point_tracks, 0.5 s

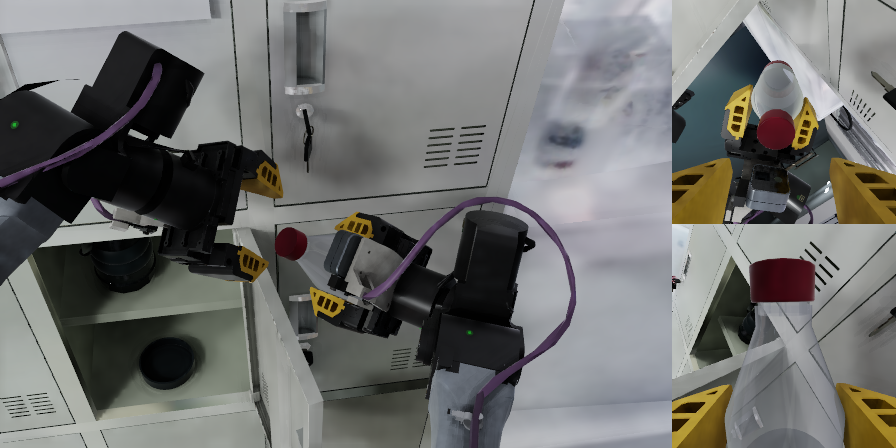R -3 40 795, -81 -30 51, 38 -92 6, 61. L -70 3 715, 62 28 73, 18 -96 22, 59. Camera 1112, 3 -67 -74
0: (432.8, 302.0, 0.734)
1: (318.4, 297.8, 0.792)
2: (347.6, 226.5, 0.797)
10: (161.5, 186.1, 0.628)
11: (270.4, 187.0, 0.724)
12: (253.4, 267.5, 0.706)

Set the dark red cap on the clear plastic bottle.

0: (432.6, 302.6, 0.731)
1: (325.2, 280.2, 0.791)
2: (339.9, 244.3, 0.793)
10: (157.9, 186.8, 0.629)
11: (267.4, 190.8, 0.725)
12: (250.3, 271.0, 0.704)
